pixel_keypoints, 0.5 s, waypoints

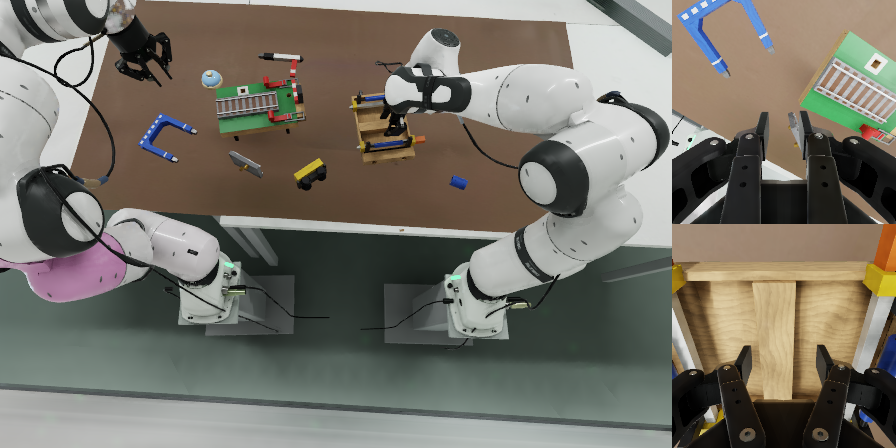R 151 -300 1139, -26 33 91, 14 94 -30, 59. L -429 -361 924, 13 35 93, 78 -61 12, 28. Camera 1042, 1 -30 -95

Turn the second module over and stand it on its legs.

R563318510545335510550372508 L297224500335275500321290500
